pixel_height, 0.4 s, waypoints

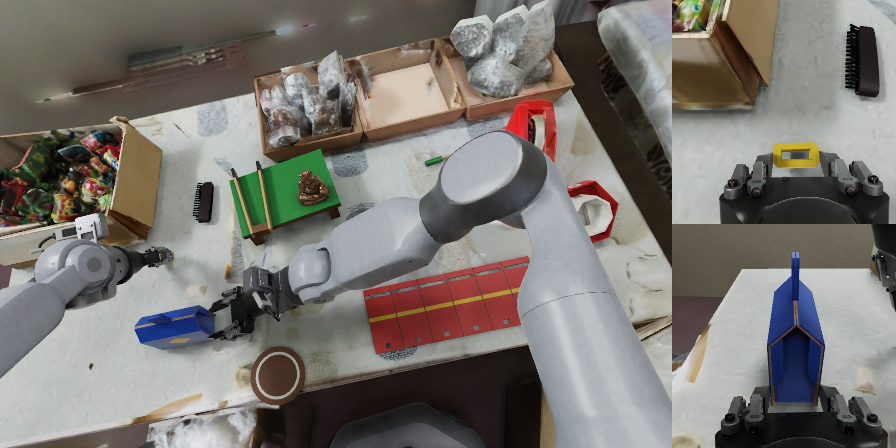R -377 824 185, -85 50 -15, -17 0 98, 51. L -510 813 334, -8 90 42, 98 0 19, 49. Camera 851, -13 89 43, 99 14 0

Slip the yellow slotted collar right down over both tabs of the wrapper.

R211325027500500500493 L134246159501500500458
